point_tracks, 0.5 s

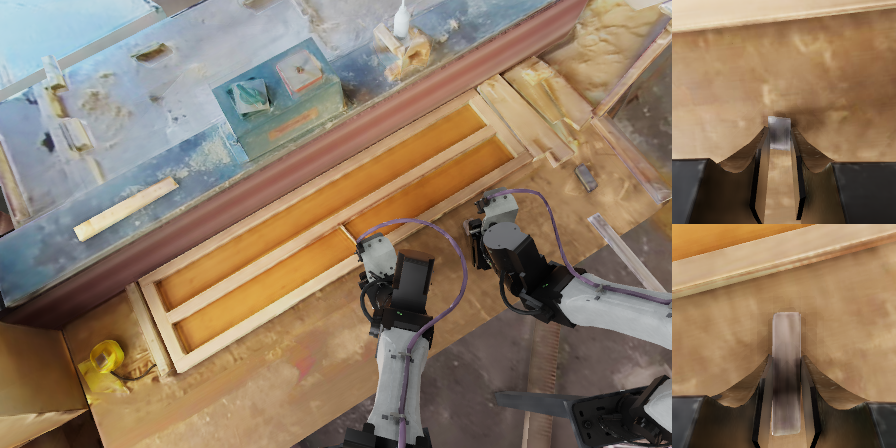R 284 26 897, -17 -52 84, 96 -28 2, 21. L 96 141 874, -16 -19 97, 91 -42 7, 17. Camera 899, -8 -33 -94
0: (505.5, 273.0, 0.796)
1: (467.0, 239.6, 0.897)
2: (486.2, 233.9, 0.897)
10: (403.3, 320.2, 0.757)
11: (393.0, 291.9, 0.875)
12: (376.2, 299.9, 0.872)

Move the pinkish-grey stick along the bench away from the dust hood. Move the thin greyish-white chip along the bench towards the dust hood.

0: (505.2, 273.2, 0.797)
1: (471.9, 238.1, 0.897)
2: (481.3, 235.4, 0.898)
10: (403.1, 319.3, 0.759)
11: (388.1, 292.5, 0.876)
12: (379.1, 297.0, 0.874)
